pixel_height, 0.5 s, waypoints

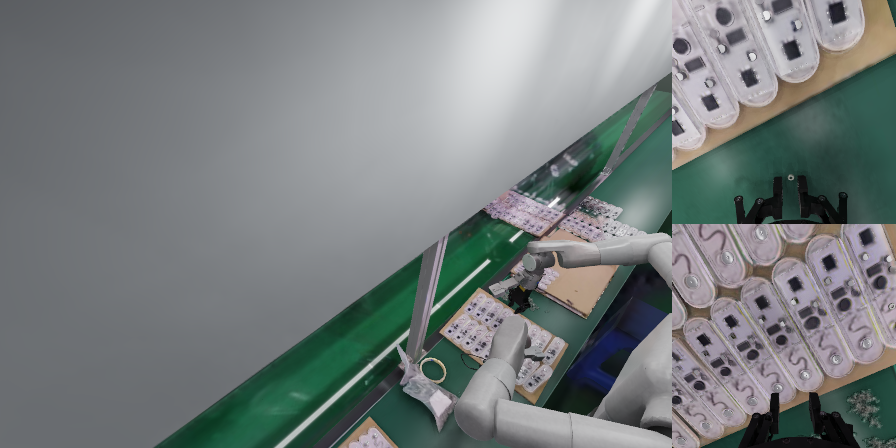R 690 1071 834, 0 100 1, -25 -1 97, 28. L 496 1116 551, 0 100 0, 27 0 -96, 15. Camera 1139, 0 62 78, 100 0 0

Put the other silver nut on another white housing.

R570334060499529499502 L486387013500500500499
